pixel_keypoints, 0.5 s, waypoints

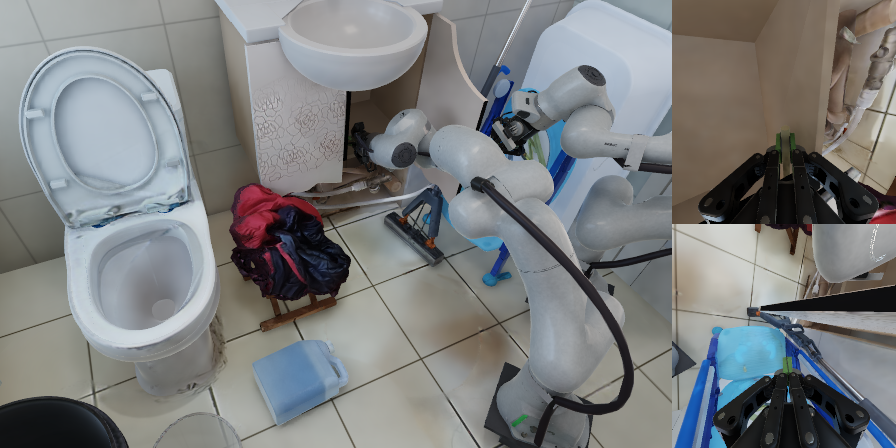R 455 -219 1362, -42 37 83, -54 -83 10, 0. L 52 -272 1512, -36 -27 89, 15 93 35, 14. Camera 1295, 4 -70 -72

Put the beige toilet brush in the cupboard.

R684356500656393500652385500 L533381504519379502517369505
